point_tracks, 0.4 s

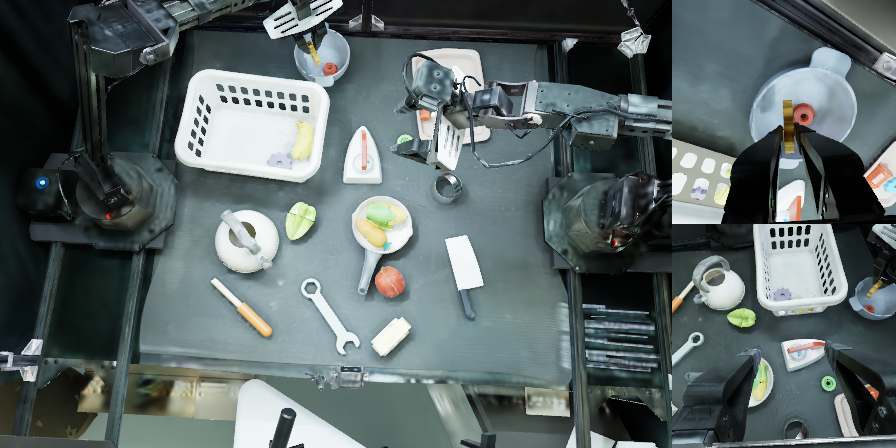R 99 -151 806, -74 1 67, 21 -95 25, 59. L -51 -365 1053, 9 21 97, 89 -46 1, 9. Camera 1003, 0 -26 -97
0: (467.4, 117.6, 0.726)
1: (393.6, 151.8, 0.797)
2: (402.7, 106.7, 0.816)
10: (302.3, 12.1, 0.936)
11: (317.6, 44.5, 1.053)
12: (305.1, 50.8, 1.053)

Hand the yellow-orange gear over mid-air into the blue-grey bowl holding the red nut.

0: (467.3, 117.6, 0.726)
1: (393.5, 152.1, 0.796)
2: (402.7, 106.6, 0.816)
10: (303.1, 18.3, 0.950)
11: (316.2, 50.9, 1.067)
12: (307.6, 55.1, 1.066)
